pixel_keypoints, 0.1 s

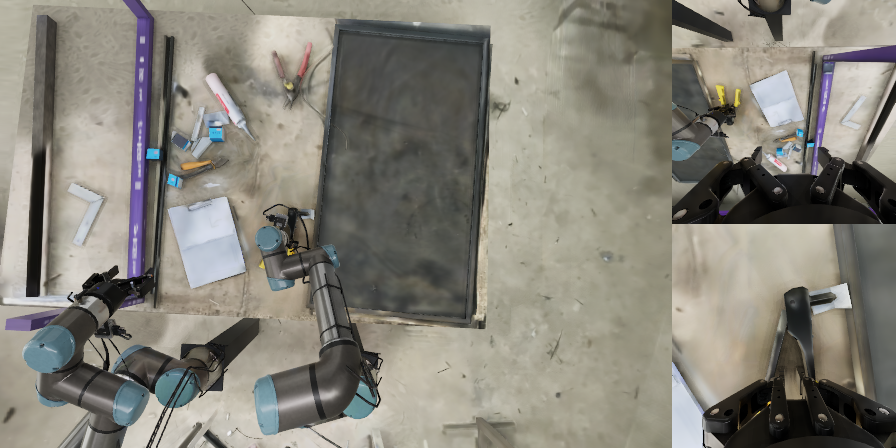R -197 67 1373, 0 9 100, 97 24 -2, 22. L -527 120 964, 2 -39 92, -100 -6 0, 88. Camera 1393, 0 -9 -100

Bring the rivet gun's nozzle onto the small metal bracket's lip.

R445525503443524503458530502
